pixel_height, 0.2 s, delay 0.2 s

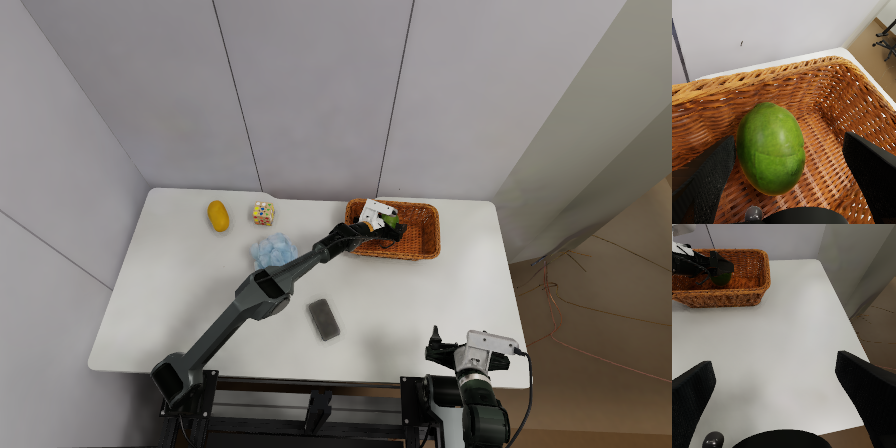R 289 821 206, 13 59 80, 99 -5 -13, 100. L 185 981 587, 64 56 53, 76 -35 -55, 95. Camera 1060, 2 86 51, 100 -2 0

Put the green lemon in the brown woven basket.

R460335239 L385215168494500508505
